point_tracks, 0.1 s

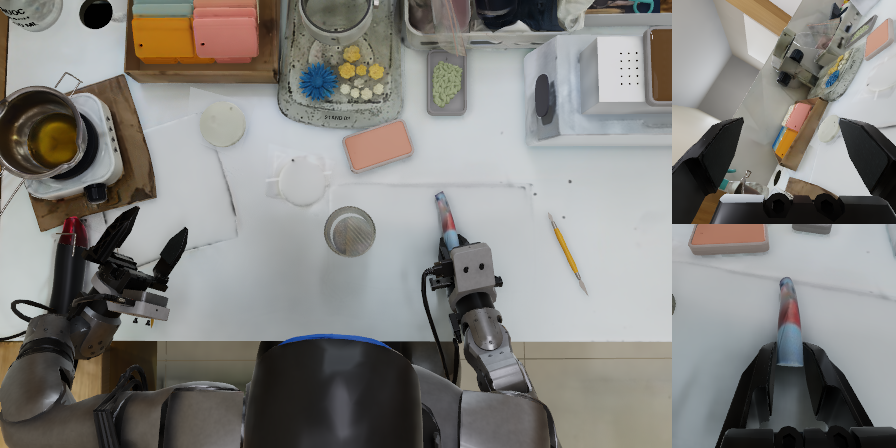R 169 28 862, -15 -75 64, 98 -21 -2, 21. L -227 2 753, 57 -82 -3, 48 30 82, 81. Camera 878, -3 -7 -100
0: (476.9, 312.7, 0.785)
1: (438.0, 245.9, 0.862)
2: (465.7, 239.9, 0.862)
10: (106.0, 302.0, 0.757)
11: (186.0, 236.7, 0.795)
12: (127.9, 212.7, 0.712)

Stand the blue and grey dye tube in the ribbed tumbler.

0: (479.2, 313.5, 0.753)
1: (440.7, 239.4, 0.820)
2: (454.5, 235.1, 0.819)
10: (106.2, 302.0, 0.757)
11: (186.2, 236.7, 0.795)
12: (127.9, 212.6, 0.711)
